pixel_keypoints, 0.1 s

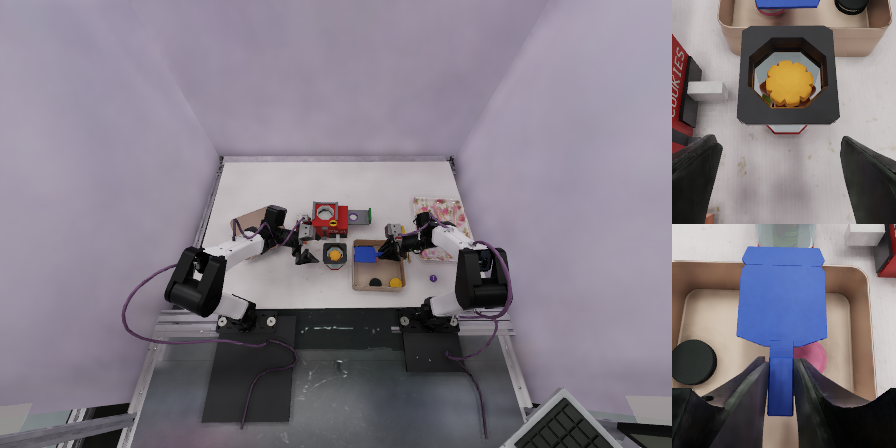R 163 106 935, -90 22 37, 1 -85 53, 16. L -66 87 924, 92 21 32, -2 86 -51, 86. Camera 945, 1 -51 -86

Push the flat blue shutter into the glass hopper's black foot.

R576534498543547505543539496 L452529505484561501485517508
